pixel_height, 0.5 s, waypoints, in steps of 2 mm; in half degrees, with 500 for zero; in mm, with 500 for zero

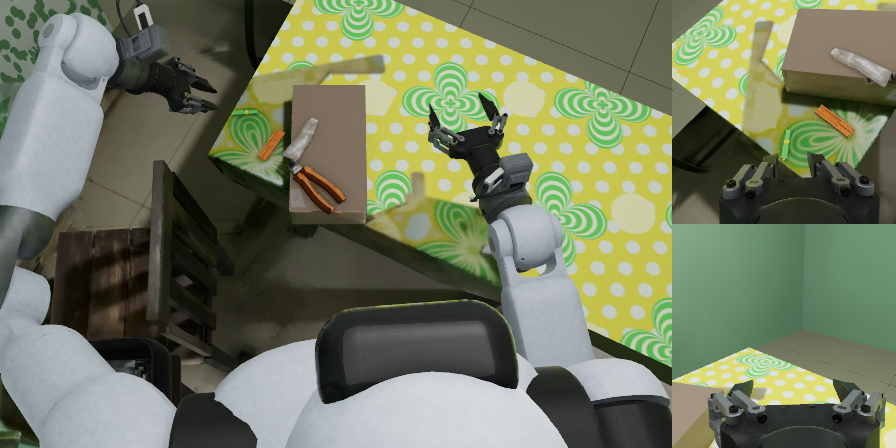R 207 897 532, -23 26 94, 97 0 23, 90. L -225 953 568, 47 85 23, 25 12 -96, 33. Camera 1736, 0 95 32, 100 0 0

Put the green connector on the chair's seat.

L218097380494510515498
